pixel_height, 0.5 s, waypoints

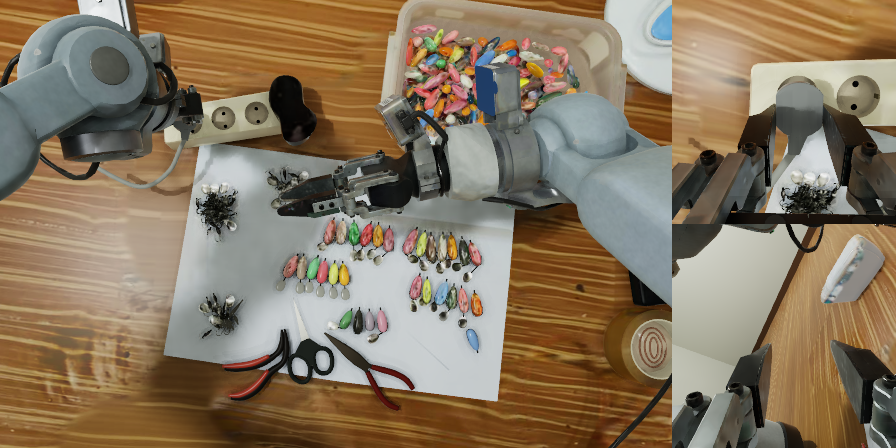R -33 514 72, -98 5 -22, -6 88 47, 40. L -186 671 206, -3 98 20, 99 0 16, 29. Camera 748, 3 99 10, 100 -3 0

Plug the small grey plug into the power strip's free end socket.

R289202234500500500501 L185120066500500500471
